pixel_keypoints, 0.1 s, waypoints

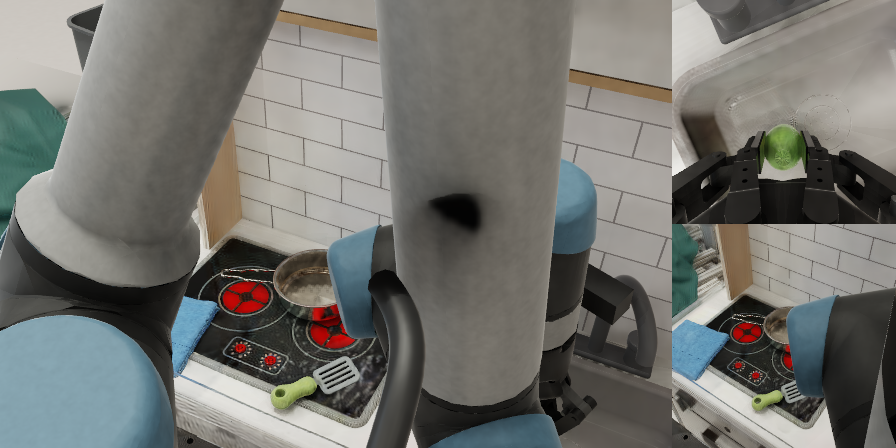R 180 184 721, 12 70 70, 66 47 -59, 31. Camera 581, 0 -79 -61

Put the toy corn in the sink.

R688686509673783496689801522
